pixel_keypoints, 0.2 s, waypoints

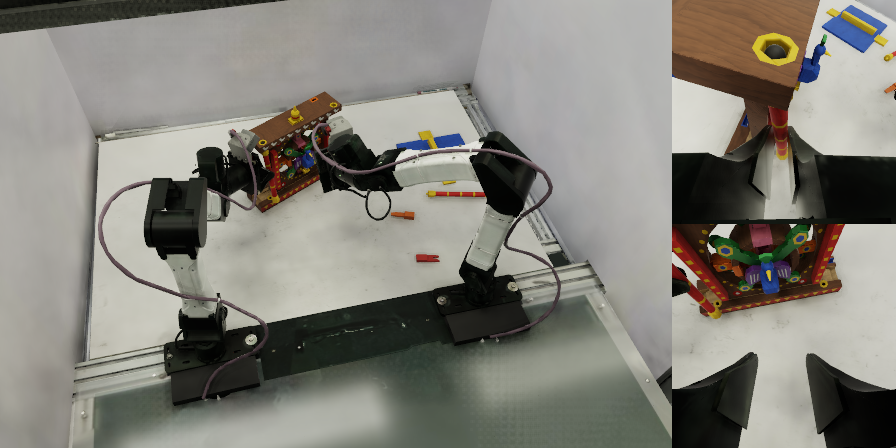R -7 -121 1358, -40 -29 87, 89 -36 28, 49. L -169 -129 1394, 60 -47 65, 80 37 -47, 13. Camera 1148, 0 -62 -78

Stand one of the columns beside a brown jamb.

R518442500483434499511417501 L398455502434424504428420499
